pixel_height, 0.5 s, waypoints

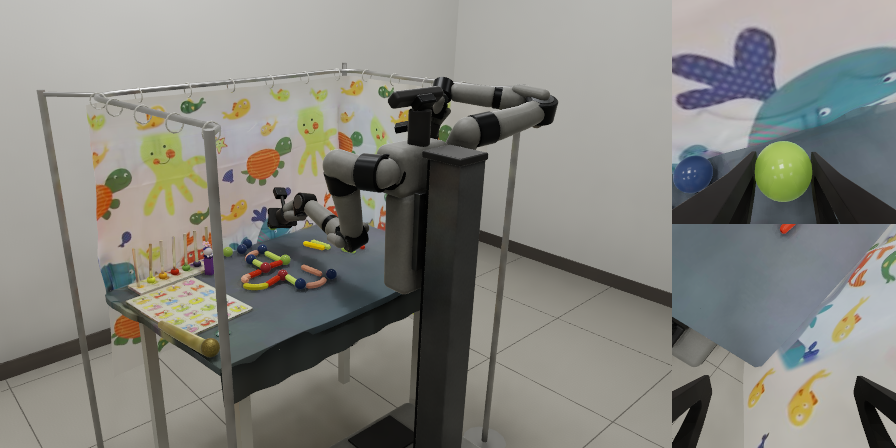R 276 461 1879, -19 96 22, 18 -18 97, 89. L -227 739 2025, -46 56 69, 88 16 45, 34. Camera 821, 0 34 94, 100 0 0

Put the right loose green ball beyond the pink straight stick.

L281229089485581534490
